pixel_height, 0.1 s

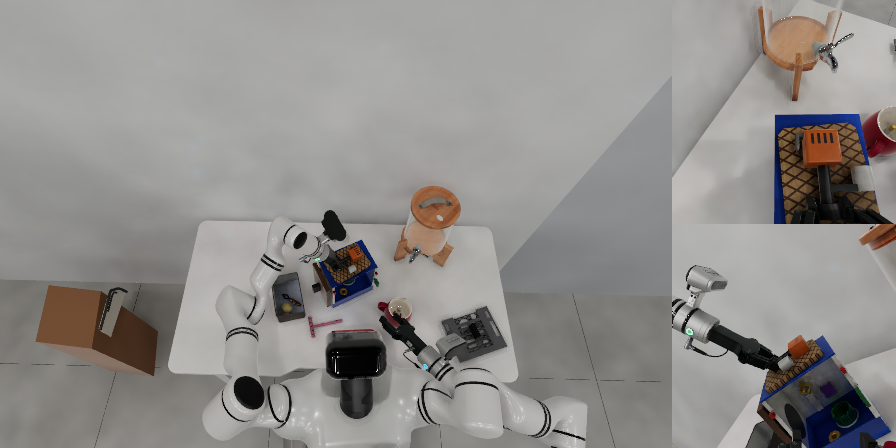R 164 1198 359, -59 26 76, 71 62 34, 57. L 6 1168 533, 36 91 18, 44 0 -90, 26. Camera 1396, 0 87 50, 100 0 0

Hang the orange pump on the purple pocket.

R388320199500501500491 L338262240500500498474
